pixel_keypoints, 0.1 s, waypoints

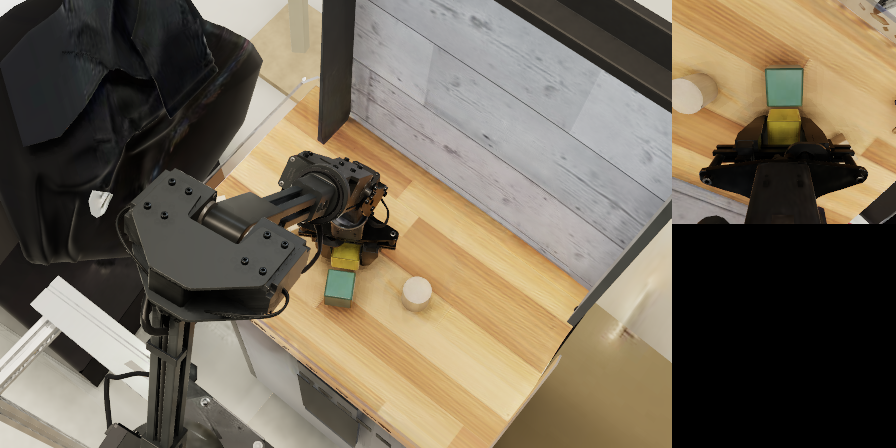R 11 26 920, 0 38 92, -99 -15 7, 30. Camera 882, 0 -39 -92

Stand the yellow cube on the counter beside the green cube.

R513467500544544499478529500
